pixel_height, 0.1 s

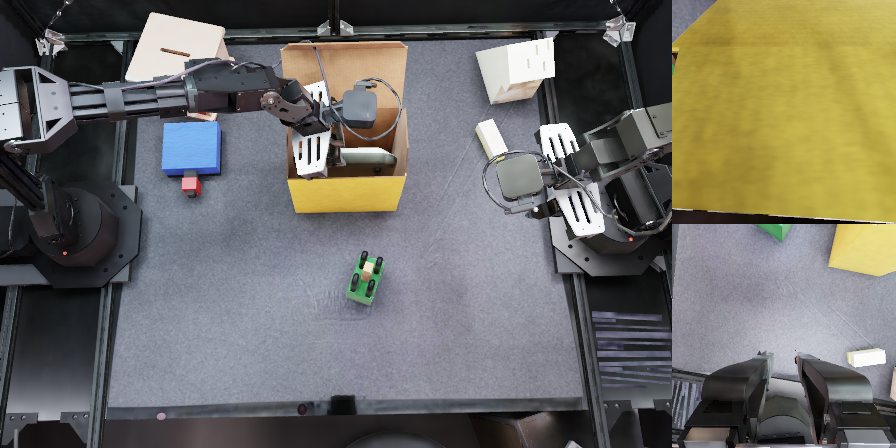R 271 762 253, -25 97 -4, -20 -1 98, 19. L 1 851 374, 46 89 -6, 1 6 100, 28. Camera 1010, -1 96 29, 100 1 0

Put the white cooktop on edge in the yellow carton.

R528206248500500500501 L340158155500500501472
